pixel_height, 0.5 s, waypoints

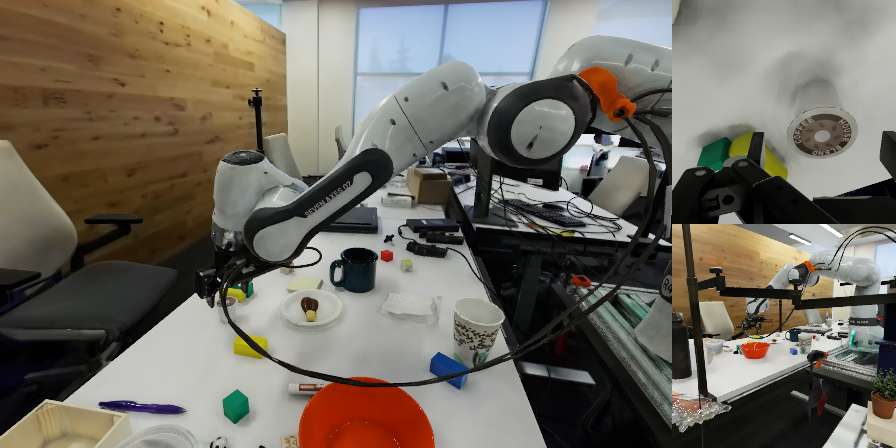R -238 399 640, -24 94 23, -69 1 -73, 78. Camera 460, 0 33 95, 100 -1 0

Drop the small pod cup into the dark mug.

R227305040499499501499
